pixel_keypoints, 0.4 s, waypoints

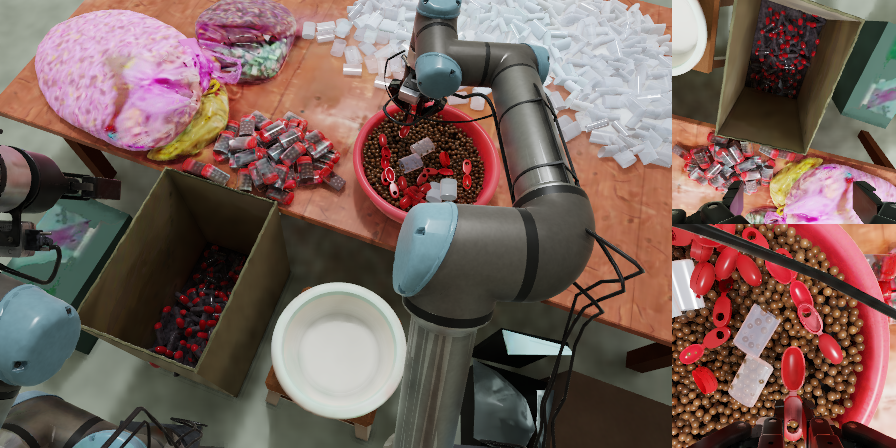R 177 -250 1092, -2 45 89, -89 -42 19, 17. L -370 -52 692, 2 -1 100, -100 -7 1, 87. Camera 1014, 2 -44 -90

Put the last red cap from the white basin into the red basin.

R585285510580343510572338507 L199439500215445500289452500
